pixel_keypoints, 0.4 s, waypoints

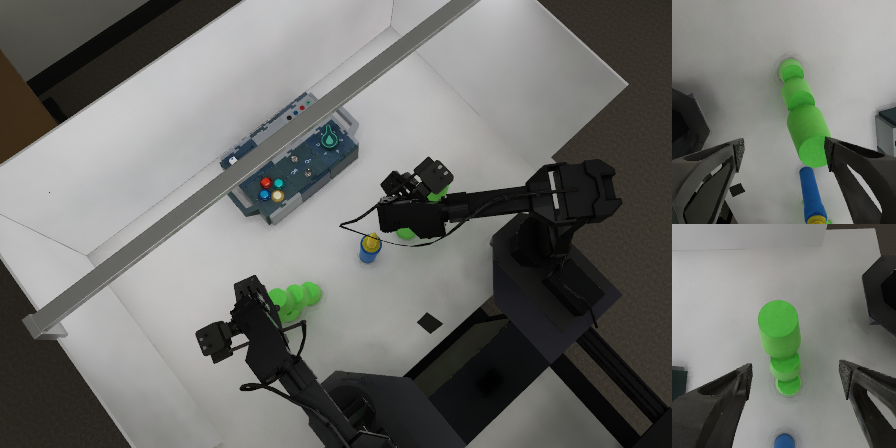R 194 -57 1032, 50 -21 84, 64 75 -20, 69. L -137 193 962, -1 23 97, -42 -88 21, 69. Camera 1275, 0 -25 -97

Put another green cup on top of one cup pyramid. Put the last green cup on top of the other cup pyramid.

R566495481573454484602503483 L418662491419632493437698491
